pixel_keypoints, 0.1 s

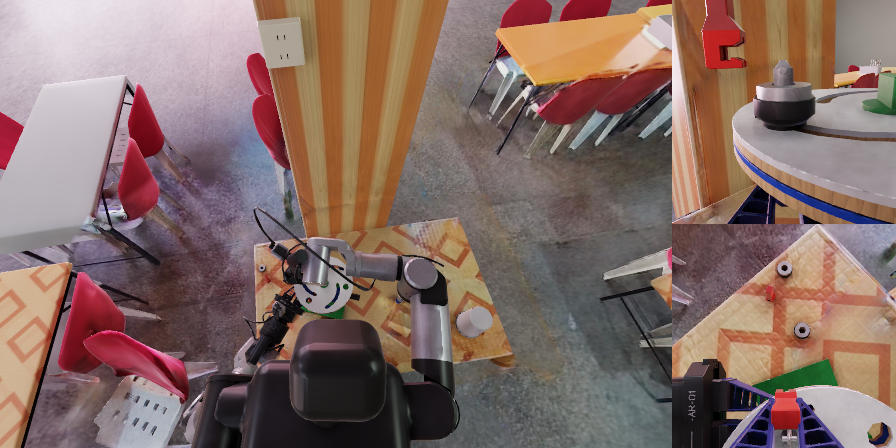R -151 158 1056, -42 18 89, 52 -75 40, 15. L -125 225 1146, 50 -84 22, 86 45 -25, 16. Camera 1314, -2 -48 -88

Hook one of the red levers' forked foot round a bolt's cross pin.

R468565504456572506459565501 L450631500469590502465587498
